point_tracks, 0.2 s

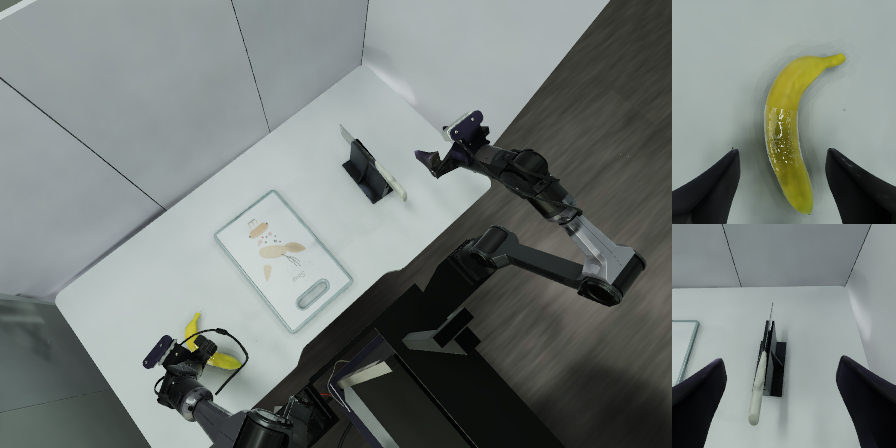R 214 -175 843, -54 -39 75, 74 -64 20, 79. L -342 329 953, -19 14 97, 59 -77 23, 63. Camera 1095, 0 -29 -96
0: (479.4, 157.8, 0.753)
1: (418.5, 157.3, 0.833)
2: (450.0, 130.1, 0.853)
10: (188.1, 368.6, 0.836)
11: (208.1, 343.4, 0.963)
12: (185.2, 372.3, 0.943)

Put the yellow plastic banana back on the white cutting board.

0: (479.3, 157.9, 0.753)
1: (418.3, 157.5, 0.833)
2: (450.1, 130.1, 0.853)
10: (188.7, 367.4, 0.847)
11: (208.5, 342.7, 0.974)
12: (185.8, 371.2, 0.954)
